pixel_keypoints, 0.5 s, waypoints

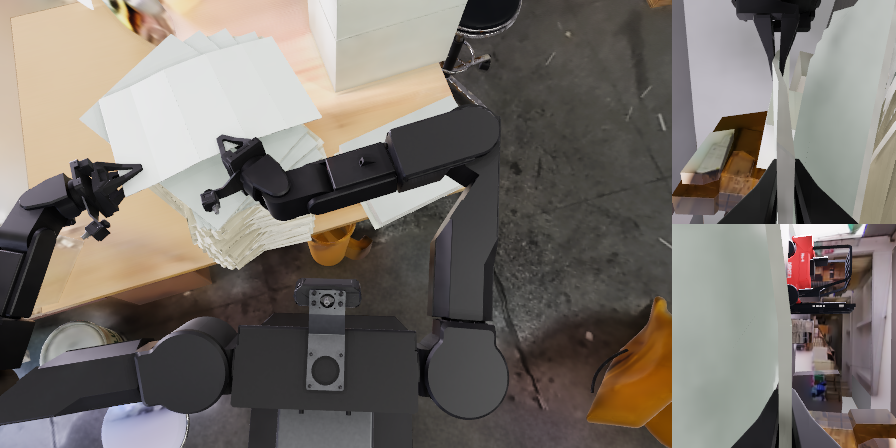R -203 -148 812, -67 -62 41, -9 -49 -87, 5. L -358 -95 812, 90 -41 13, 9 48 87, 9. Camera 1223, 0 -30 -95

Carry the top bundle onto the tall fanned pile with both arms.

R426438505389387503384377509 L237463500308435510294410488
